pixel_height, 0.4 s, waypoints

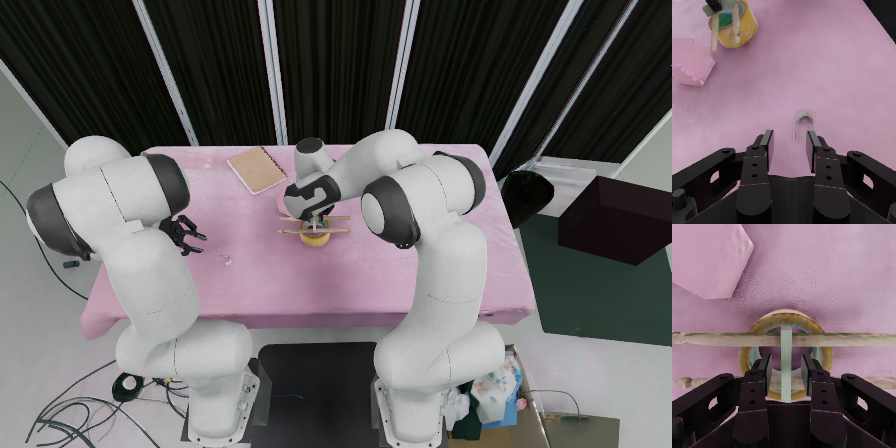R -59 1011 699, 0 100 1, 100 0 3, 28. L -411 998 588, 67 74 10, -17 28 -94, 30. Camera 1104, 1 83 55, 100 -1 0

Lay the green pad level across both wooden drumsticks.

R314206156500501500508 L199244106500499500501
